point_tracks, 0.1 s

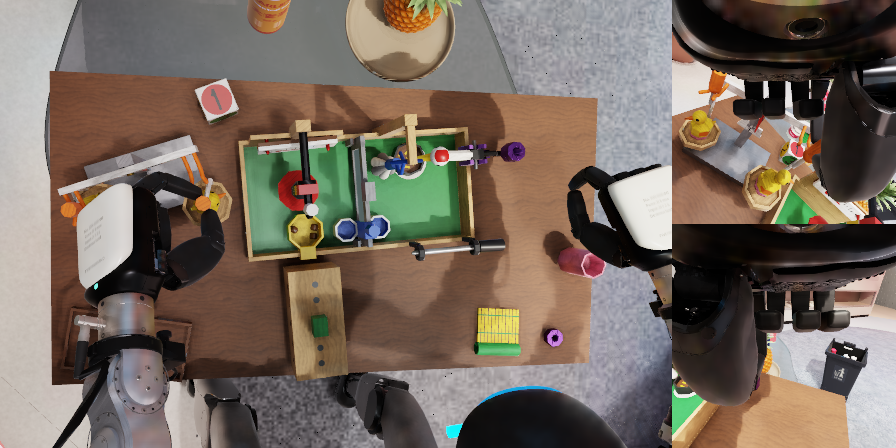R 315 -45 779, -27 -44 86, 14 87 48, 0, tips -29 -90 197, -27 -105 208, -11 -72 124, 12 -75 124, 33 -86 130. L -148 -24 648, 45 -41 79, -56 -82 -11, 15, tips 3 86 197, 4 118 204, 10 76 122, 32 81 120, 54 87 122. Camera 1016, 18 4 -98
0: (633.8, 230.1, 0.676)
1: (570.7, 183.8, 0.774)
2: (569.9, 197.1, 0.783)
3: (-0.029, -0.090, 0.197)
4: (-0.027, -0.105, 0.208)
5: (-0.011, -0.072, 0.124)
6: (0.012, -0.075, 0.124)
7: (0.033, -0.086, 0.130)
10: (124.0, 250.7, 0.552)
11: (194.6, 190.1, 0.646)
12: (212.6, 215.7, 0.650)
13: (0.003, 0.086, 0.197)
14: (0.004, 0.118, 0.204)
15: (0.010, 0.076, 0.122)
16: (0.032, 0.081, 0.120)
17: (0.054, 0.087, 0.122)

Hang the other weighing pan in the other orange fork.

0: (633.8, 230.3, 0.676)
1: (570.7, 183.9, 0.774)
2: (569.8, 197.2, 0.784)
10: (120.8, 242.3, 0.551)
11: (196.0, 187.4, 0.644)
12: (206.5, 202.3, 0.646)
